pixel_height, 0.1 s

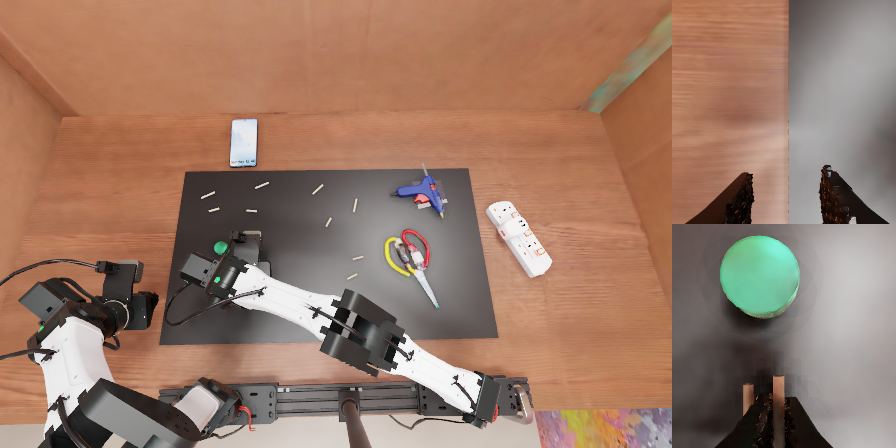R -183 827 202, 1 92 40, 100 -2 2, 4. L -396 764 119, 0 91 41, 100 -1 2, 30. Camera 853, 1 93 36, 100 -1 0

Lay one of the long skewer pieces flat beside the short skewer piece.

R255269029500500500496 L146300089500500500501
